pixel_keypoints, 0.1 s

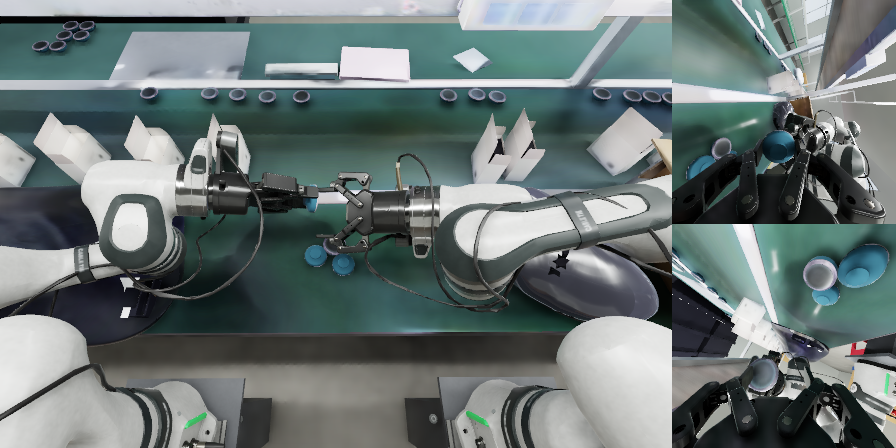R -35 -21 599, -93 0 37, -2 100 -4, 85. L -49 -49 594, 96 3 29, 29 -27 -92, 53. Camera 704, 0 -46 -89

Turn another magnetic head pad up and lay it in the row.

R538461500479422496477499503 L409455502476457536472466474
